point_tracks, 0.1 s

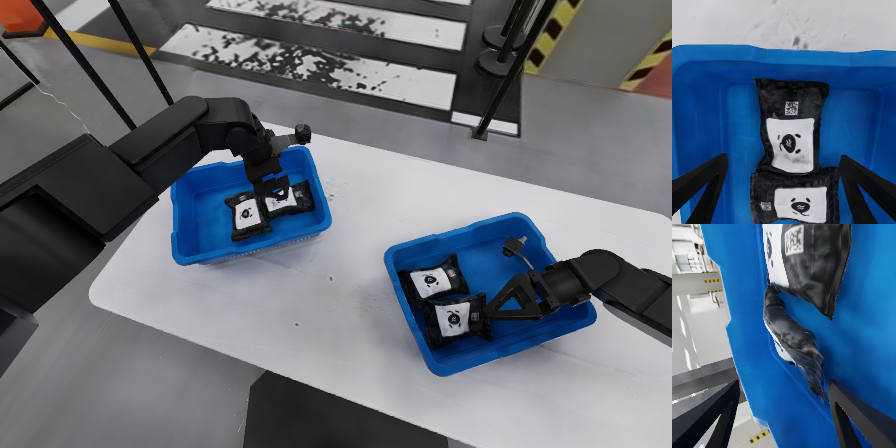R 280 157 531, -83 48 28, 47 35 81, 67. L -123 -96 637, 24 40 89, 31 84 -45, 88. Base. Camera 600, 0 -50 -87
0: (564.0, 284.0, 0.497)
1: (492.0, 309.6, 0.496)
2: (494.4, 314.8, 0.566)
10: (250.8, 143.3, 0.530)
11: (284.2, 199.2, 0.612)
12: (273.1, 160.4, 0.661)
base: (0.000, 0.000, 0.000)

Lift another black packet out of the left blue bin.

0: (583.8, 276.6, 0.482)
1: (508.4, 302.5, 0.484)
2: (510.3, 308.8, 0.554)
10: (254.8, 148.2, 0.544)
11: (287.1, 202.6, 0.626)
12: (275.7, 163.9, 0.676)
